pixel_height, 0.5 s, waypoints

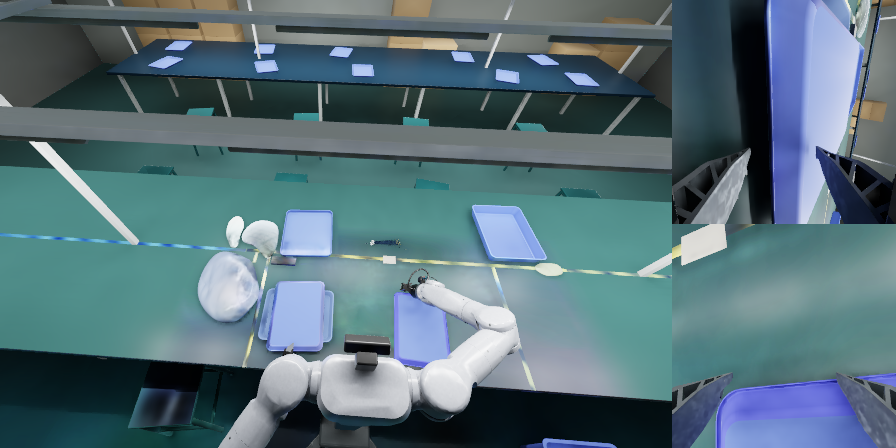R 391 1249 598, -10 89 45, 94 23 -25, 82. L -164 1241 315, 14 52 85, 0 -85 52, 54. Camera 1276, 1 77 64, 100 -1 0

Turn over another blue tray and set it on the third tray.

R410297028499500500501 L294346037501500500499
